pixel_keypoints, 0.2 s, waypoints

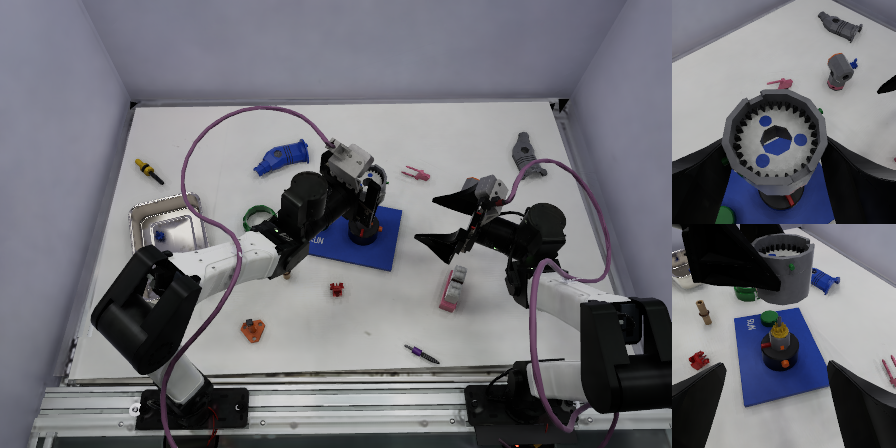R 180 -12 915, -89 -40 22, 45 -78 43, 86. L 59 -76 930, 66 -56 50, 75 57 -35, 69. Camera 969, 1 -50 -87

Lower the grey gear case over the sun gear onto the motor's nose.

R655529500583526498606457501 L489505521539465530520444513
